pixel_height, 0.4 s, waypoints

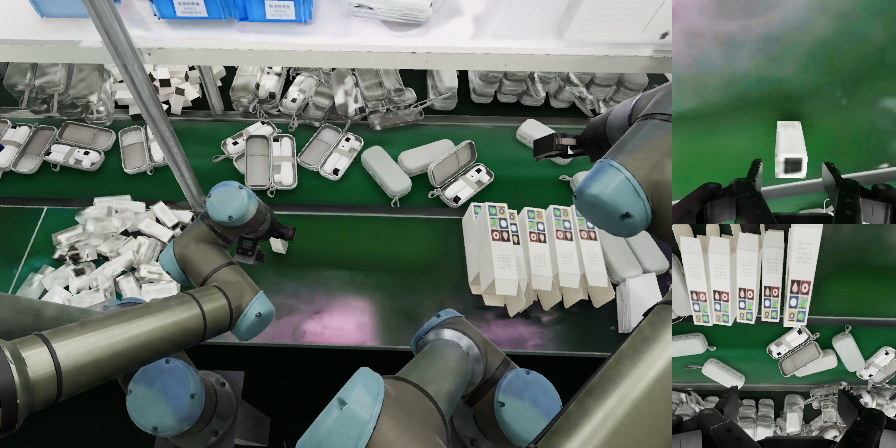R 388 545 452, 2 88 48, -100 1 2, 88. L -147 859 475, 9 94 34, -97 0 24, 57. Camera 964, 0 86 50, 100 0 0

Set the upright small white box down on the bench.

L276235074500500500501
